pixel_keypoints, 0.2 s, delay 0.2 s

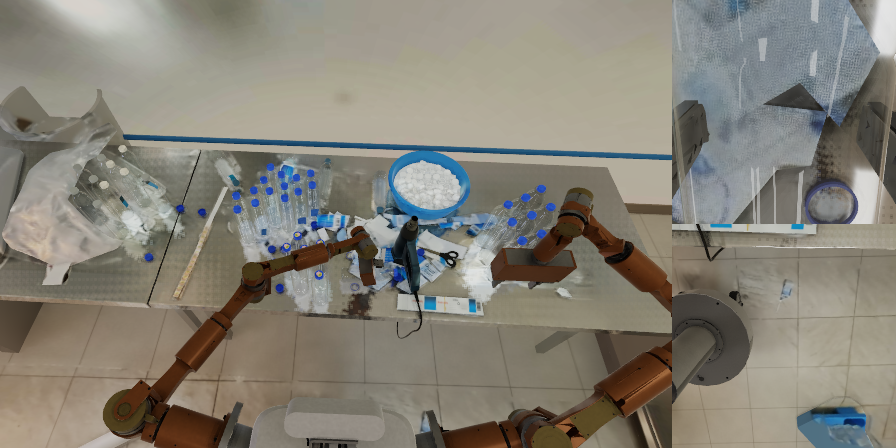R 453 153 984, 1 52 85, 100 3 -3, 84. L 124 180 1393, 20 54 81, 5 82 -56, 52. Camera 1304, 1 -56 -83

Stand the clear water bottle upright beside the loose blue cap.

R696559500655588500696590500 L529545483535580487533557483
